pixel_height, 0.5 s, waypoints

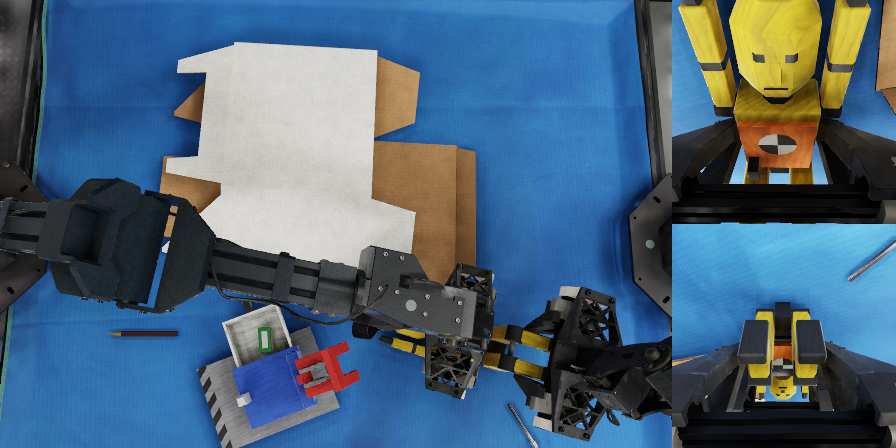R 243 704 -7, -22 97 7, -27 1 -96, 50. L 180 772 13, 24 97 -8, 29 1 96, 48. Camera 789, 2 98 20, 100 -2 0

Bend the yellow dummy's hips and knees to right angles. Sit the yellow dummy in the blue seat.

R564365092499500501514 L462338017500500500457
